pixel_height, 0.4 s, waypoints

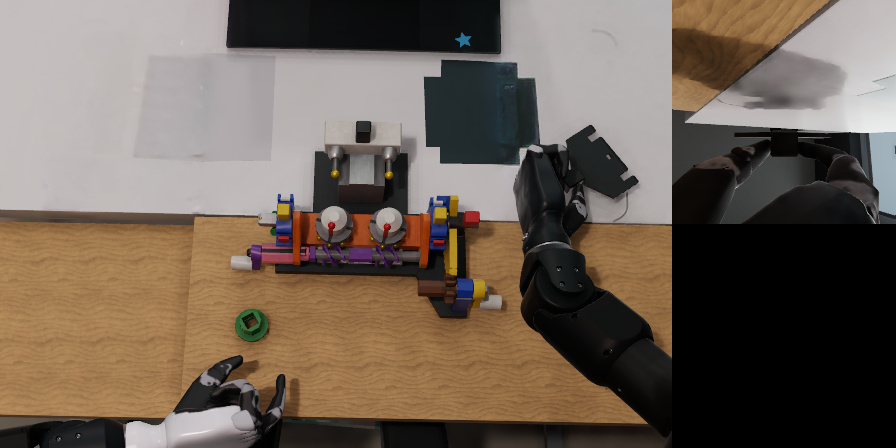R 291 1071 455, 70 53 49, -57 0 82, 19, tips 10 94 162, 10 138 176, -5 100 117, -19 108 113, -38 117 111. L -90 1044 210, 35 31 88, 91 11 -40, 42, tips 10 98 159, 11 163 162, 26 112 111, 34 109 111, 57 108 108. Camera 1117, 0 94 35, 100 0 0

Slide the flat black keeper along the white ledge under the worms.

R571255120500474499481i500500500m500500500 L255372073500500500505t500501500i500500500m500500500
